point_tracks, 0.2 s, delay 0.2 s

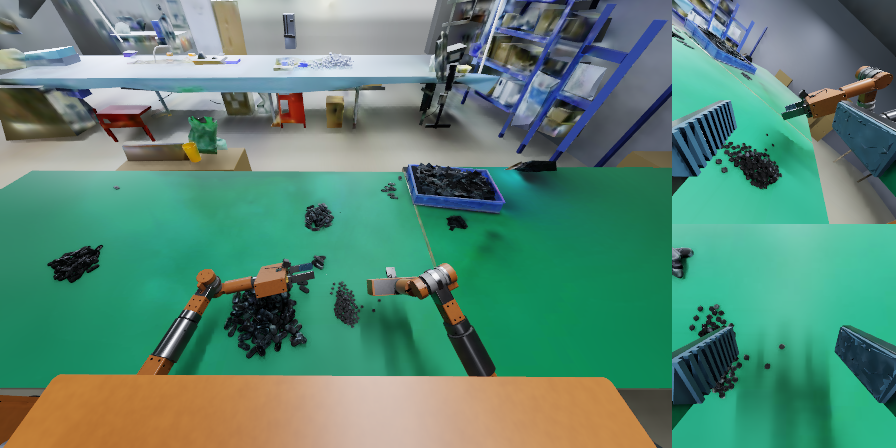R 172 208 784, -4 23 97, 100 -4 5, 79. L -88 152 745, 97 -18 15, 18 13 -98, 79. Base. Camera 835, 0 -69 -72
0: (396.5, 285.7, 0.667)
1: (371.9, 285.3, 0.782)
2: (400.5, 283.7, 0.787)
10: (271.8, 278.5, 0.726)
11: (310.1, 275.9, 0.696)
12: (308.3, 266.0, 0.793)
base: (0.000, 0.000, 0.000)

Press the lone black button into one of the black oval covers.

0: (393.8, 288.6, 0.686)
1: (377.8, 287.6, 0.802)
2: (391.0, 286.8, 0.804)
10: (273.3, 278.9, 0.728)
11: (311.0, 273.2, 0.726)
12: (310.2, 269.0, 0.766)
